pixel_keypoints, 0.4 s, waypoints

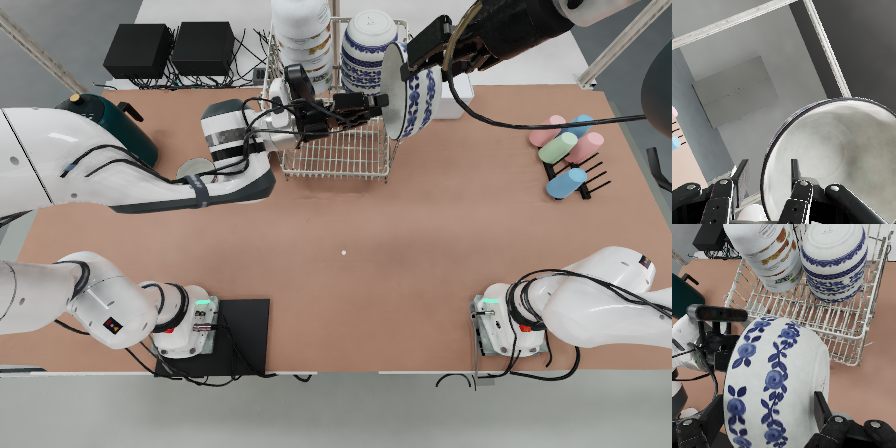R 133 -225 394, -41 -5 91, 90 -19 40, 76. L 93 -236 520, 97 -16 -16, -15 6 -99, 40. Camera 936, -2 -36 -93

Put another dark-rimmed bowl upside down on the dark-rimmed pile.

R718169486622289536650275478 L427356573480339618481356617
